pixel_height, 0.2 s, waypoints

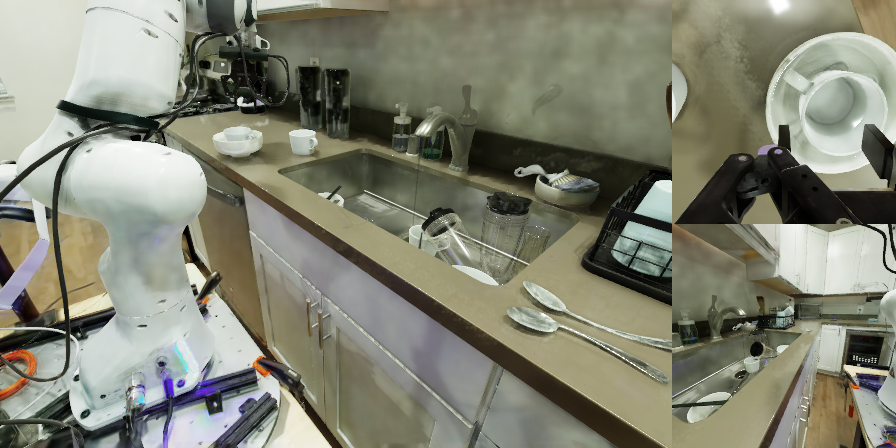R -294 192 1104, -8 100 -1, -98 -8 -19, 57. Camera 352, 0 49 87, 100 1 0

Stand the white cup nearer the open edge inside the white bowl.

R245108161499500503513
